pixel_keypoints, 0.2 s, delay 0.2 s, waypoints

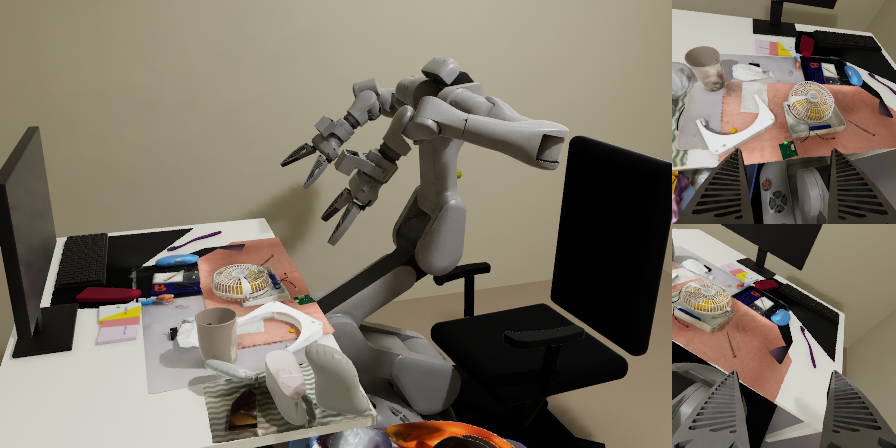R -134 -160 2168, -72 69 -5, -60 -58 55, 118. L -17 12 1701, -59 75 32, -15 -49 86, 111. Camera 820, 0 -94 -34

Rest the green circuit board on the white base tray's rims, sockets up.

L514461508487499508493534512
